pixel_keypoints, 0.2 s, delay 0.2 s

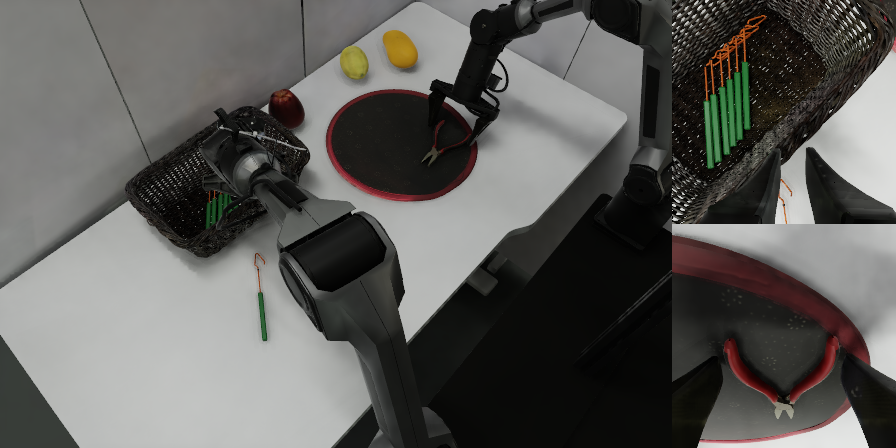R 236 -191 1104, -21 74 63, 79 51 -34, 87. L -130 -51 895, 2 19 98, 100 -3 -1, 17. Camera 839, 1 -55 -84

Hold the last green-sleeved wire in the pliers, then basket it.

R637281501592343502639381500 L414474452434504458414506456
